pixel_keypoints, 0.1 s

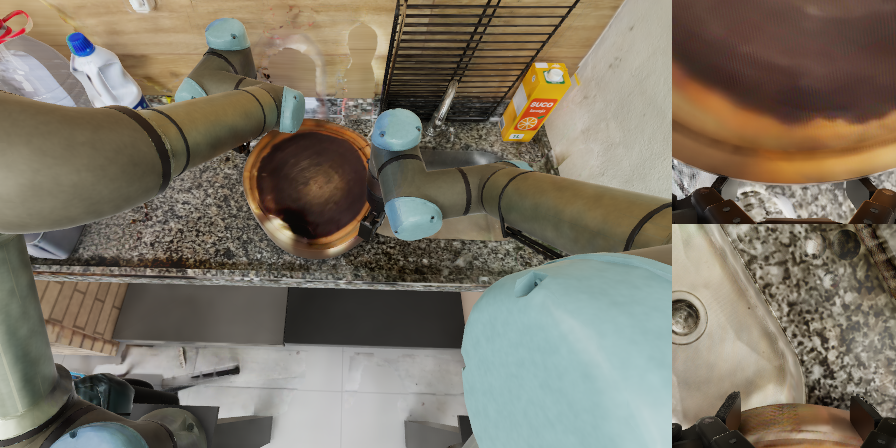R 99 -1 814, 1 47 88, -55 74 -39, 88. L -201 -208 923, 0 46 89, -54 75 -39, 87. Camera 745, -1 -46 -89

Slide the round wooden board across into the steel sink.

R547459494554476494528526496 L419331503414402502442361503
